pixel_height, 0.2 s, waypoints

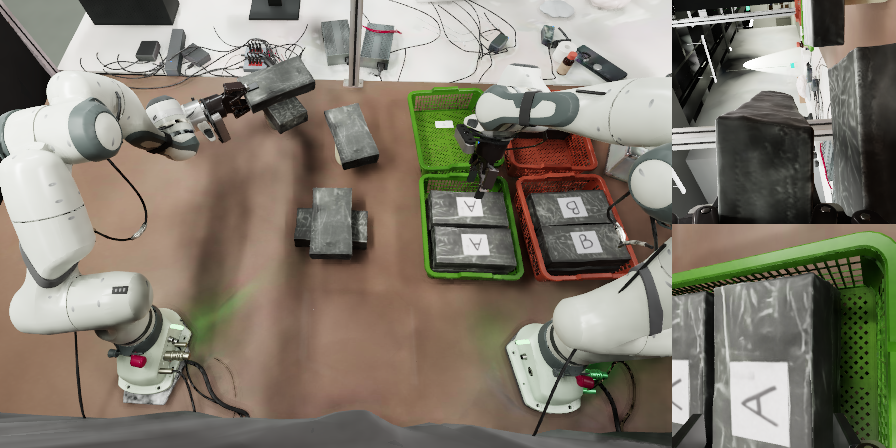R 391 955 579, -14 89 -44, 3 45 89, 88. L -267 907 920, 89 -1 45, -3 100 8, 49. Camera 1095, -1 90 44, 100 1 0

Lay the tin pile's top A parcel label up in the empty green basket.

R476182172501500500500 L262093204512501501461
